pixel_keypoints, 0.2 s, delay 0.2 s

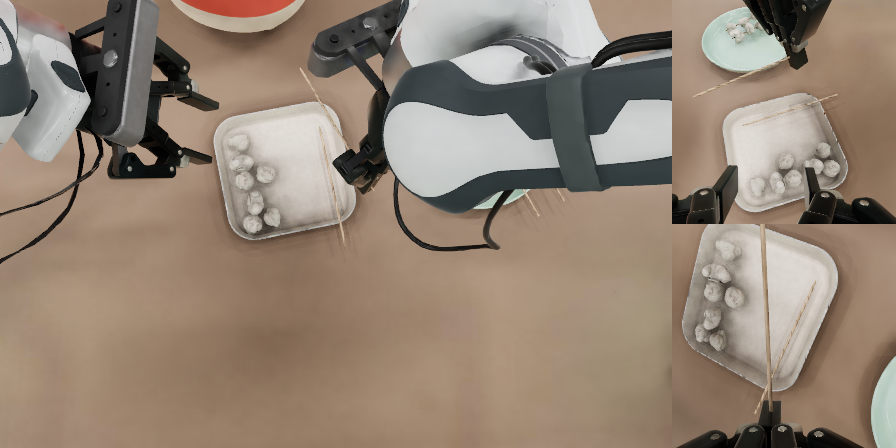R 31 -47 790, -28 40 87, 75 -47 46, 3. L -136 -94 746, 61 19 77, -9 98 -17, 52. Camera 858, 5 -19 -98

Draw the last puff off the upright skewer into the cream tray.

R503386517495495514512490504 L206306441322413440328311441
